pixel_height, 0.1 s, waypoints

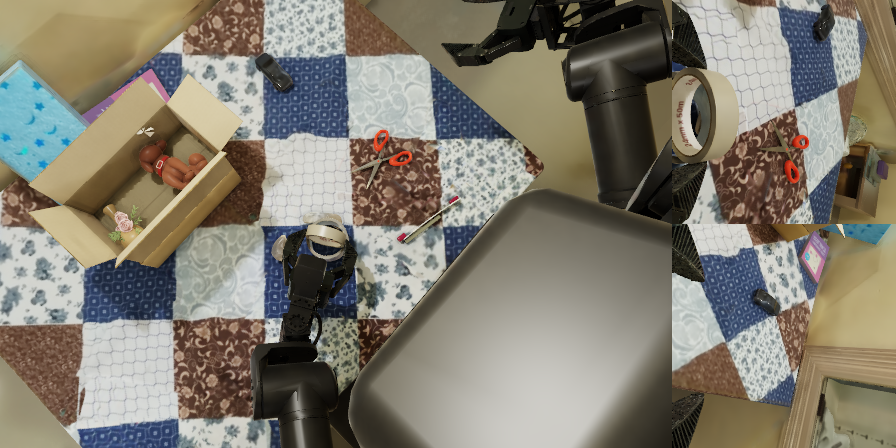R 191 751 493, -74 58 33, 40 -1 91, 95. L -18 943 146, 21 57 79, 97 1 -26, 81. Camera 1015, 0 98 17, 100 0 0

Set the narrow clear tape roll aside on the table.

L326231093499501499490
